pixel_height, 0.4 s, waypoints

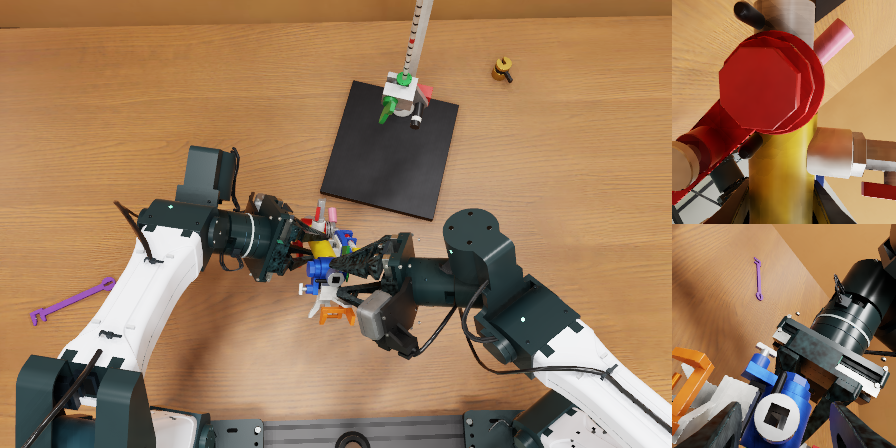R 10 697 164, -93 35 12, -20 -75 63, 45. L -24 767 227, 84 54 4, 35 -59 72, 28. Camera 928, 0 95 32, 100 0 0

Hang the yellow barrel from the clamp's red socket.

R343280225499500499499 L318246162500500500472
